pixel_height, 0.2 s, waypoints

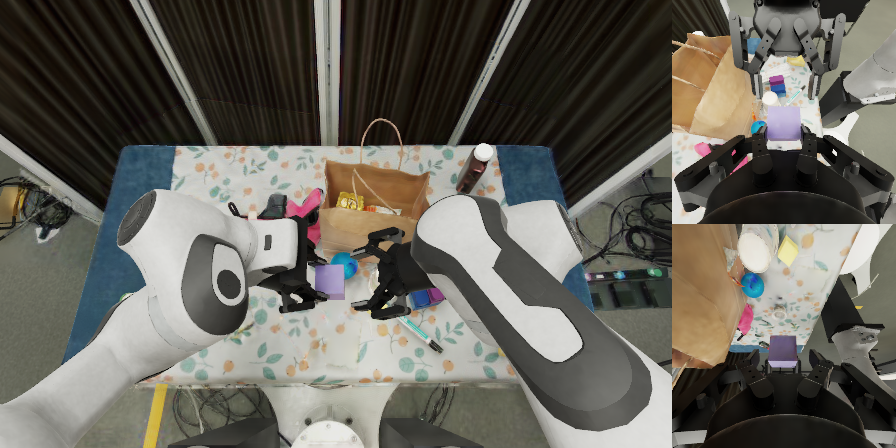R 27 636 166, -71 70 0, 0 0 -100, 78. L -37 643 168, 56 83 0, 1 -1 -100, 45. Camera 883, -1 92 39, 100 1 0

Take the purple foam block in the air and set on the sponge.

R345282222499499499501 L320280240500500500481
